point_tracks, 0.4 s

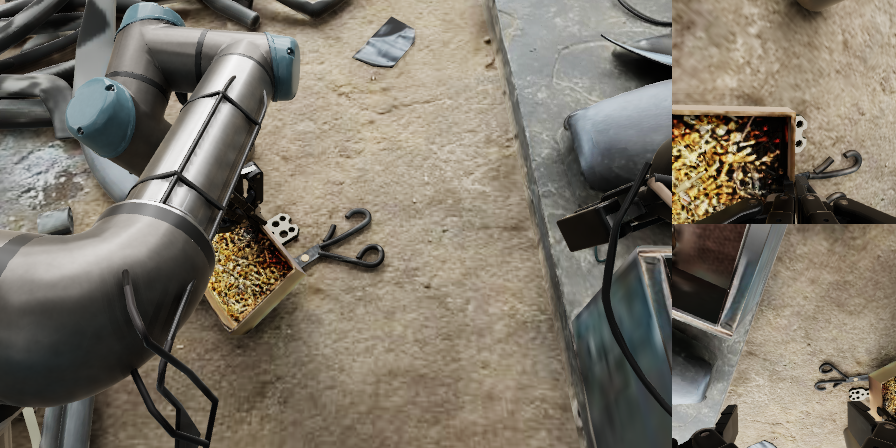R 245 -12 539, -8 15 99, -91 39 -14, 88. L -118 -7 896, 45 37 81, 71 -69 -9, 4. Camera 860, -1 -52 -85
0: (701.2, 181.3, 0.421)
1: (660.2, 187.4, 0.546)
2: (558.3, 234.3, 0.532)
10: (205.9, 185.6, 0.799)
11: (262.2, 213.6, 0.895)
12: (250.9, 224.8, 0.897)

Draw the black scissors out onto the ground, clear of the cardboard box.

0: (578.5, 107.7, 0.575)
1: (535.2, 126.5, 0.706)
2: (503.6, 199.1, 0.665)
10: (205.9, 185.5, 0.799)
11: (261.2, 214.5, 0.895)
12: (251.8, 223.9, 0.897)
